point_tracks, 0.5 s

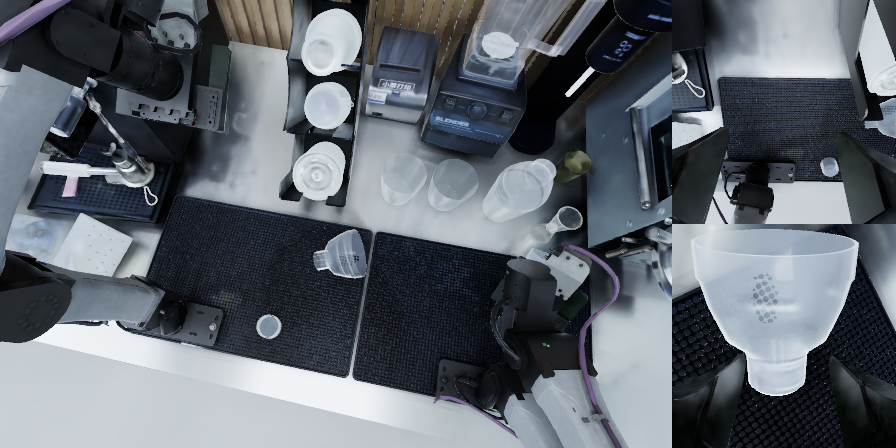R 384 143 695, 65 -24 72, 71 52 -46, 68. L -204 -152 516, 10 -13 99, 98 19 -7, 87. Camera 740, 0 -32 -95
0: (516.2, 325.3, 0.608)
1: (512.4, 284.0, 0.715)
2: (556.6, 312.2, 0.674)
10: (141.2, 101.7, 0.397)
11: (229.9, 124.9, 0.512)
12: (159.4, 112.2, 0.520)

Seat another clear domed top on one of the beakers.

0: (516.3, 322.0, 0.609)
1: (510.6, 279.5, 0.716)
2: (554.9, 307.2, 0.678)
10: (141.0, 101.6, 0.397)
11: (229.7, 124.8, 0.512)
12: (159.2, 112.1, 0.519)
